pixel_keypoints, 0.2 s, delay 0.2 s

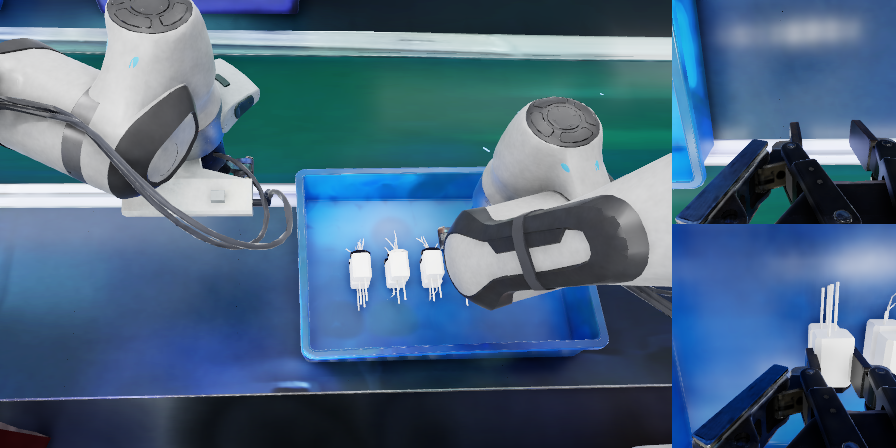R 200 53 880, -4 44 90, -100 3 -6, 27. L -174 -27 808, -6 45 89, -100 2 -8, 42. Camera 857, 5 -45 -89

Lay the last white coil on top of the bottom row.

R657497514641552511627552513 L357396500349471500392469500
